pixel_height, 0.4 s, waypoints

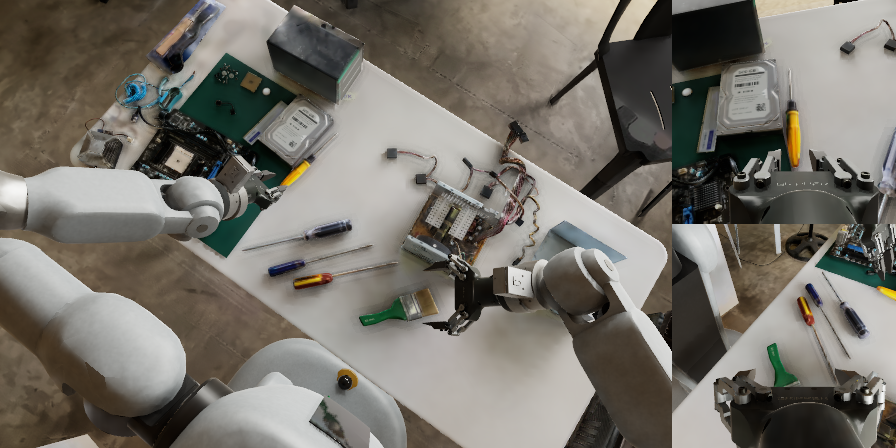R 162 996 124, -64 77 4, 6 0 100, 95. L -122 1088 382, 39 81 44, 70 5 -71, 35. Camera 1148, 0 97 26, 100 0 0

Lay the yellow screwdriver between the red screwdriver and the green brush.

R424297152500500500501 L285180041500501500499
